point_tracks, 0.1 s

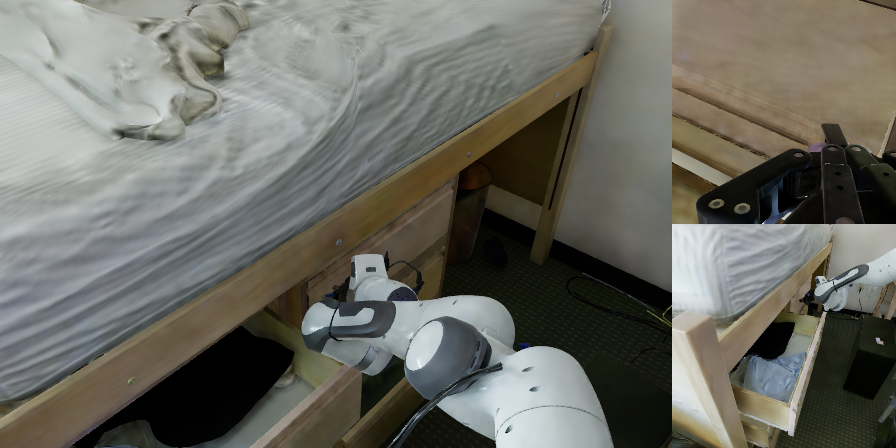R 4 152 1380, -34 2 94, -66 71 -25, 0. Camera 535, 0 -80 -60
0: (357.0, 294.6, 1.267)
1: (340.8, 286.5, 1.383)
2: (335.0, 293.0, 1.378)

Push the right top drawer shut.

0: (375.7, 297.9, 1.199)
1: (362.4, 285.3, 1.321)
2: (345.5, 306.2, 1.304)
